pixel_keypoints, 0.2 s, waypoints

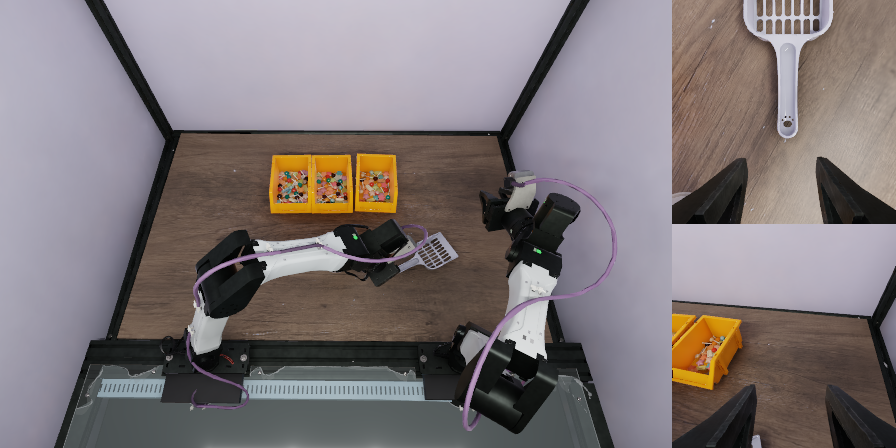R 363 -69 850, -17 -62 77, 98 -15 10, 43. L 129 108 941, 41 25 88, 47 76 -44, 44. Camera 953, 0 -50 -86

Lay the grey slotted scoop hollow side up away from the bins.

R684503499641458499669452500 L534553494558580492542547496
